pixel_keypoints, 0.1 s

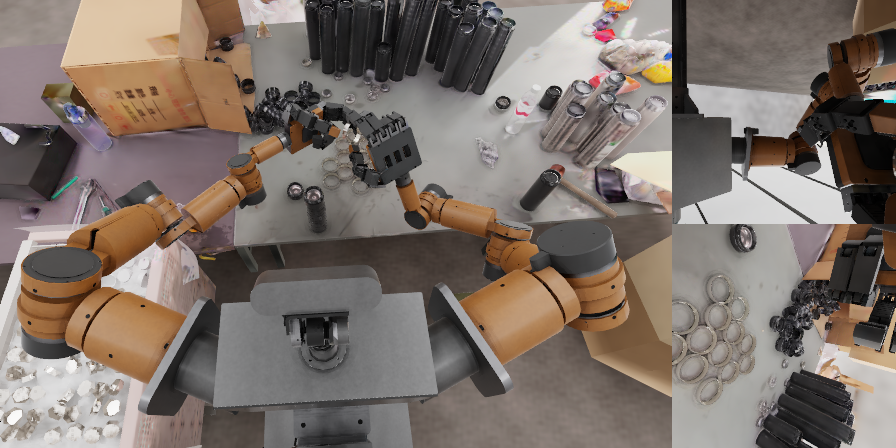R 55 -255 1099, -58 -38 72, -18 92 34, 52, tips -91 -71 151, -117 -139 147, -80 -144 150, -37 -90 43, -19 -109 35. L 22 -264 1106, 72 50 -48, 61 -13 78, 79, tips -95 69 154, -123 149 152, -99 169 151, -37 91 43, -18 109 35. Camera 1251, -2 -45 -89

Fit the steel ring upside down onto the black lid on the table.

R547382500521352502517385499t500501501i500500500m500500499r500500500 L480342497517366494499364500t500500500i500500500m500500500r500500499l500500500
